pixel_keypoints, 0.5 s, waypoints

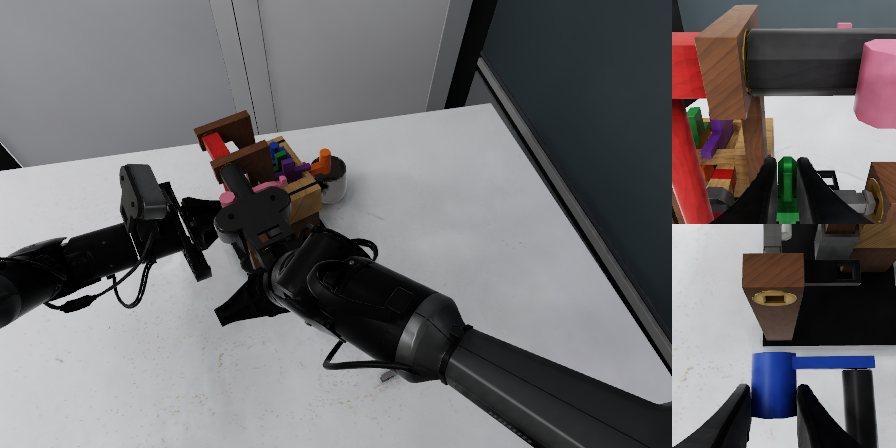R -71 73 517, -25 16 95, 86 -42 30, 22. L -144 -17 570, 85 -32 42, 51 70 -50, 10. Camera 646, 0 -58 -81

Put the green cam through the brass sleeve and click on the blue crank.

R459581500438591506452581494 L310529491403494496397479488
